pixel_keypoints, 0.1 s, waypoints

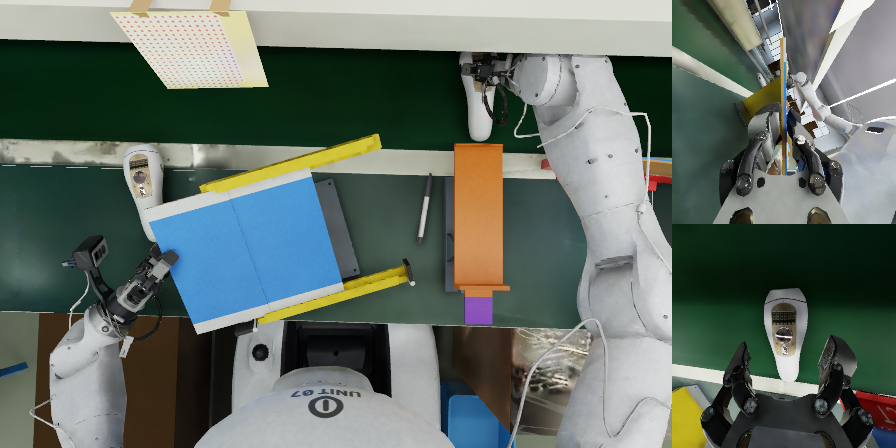R 288 -288 888, -12 -36 92, 99 -1 13, 100. L -281 52 811, 70 -69 -18, 10 35 -93, 6. Camera 962, -1 -3 -100

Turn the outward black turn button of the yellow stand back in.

R685278500622269500685272500 L298613498340547503342540495
